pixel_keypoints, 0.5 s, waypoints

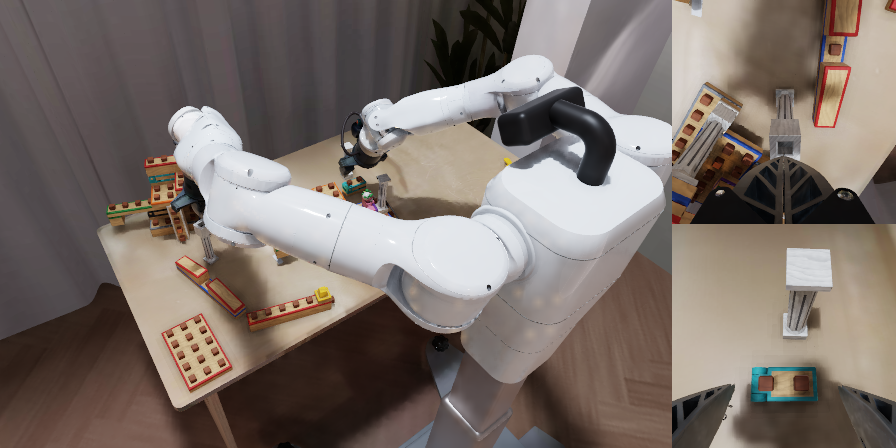R 58 -147 1380, -24 30 92, 87 -35 34, 75. L -306 -26 1126, -20 57 80, -63 54 -55, 0. Camera 957, 0 -70 -71

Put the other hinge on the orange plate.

R530416539501450535533432537 L366433500364486500370479500
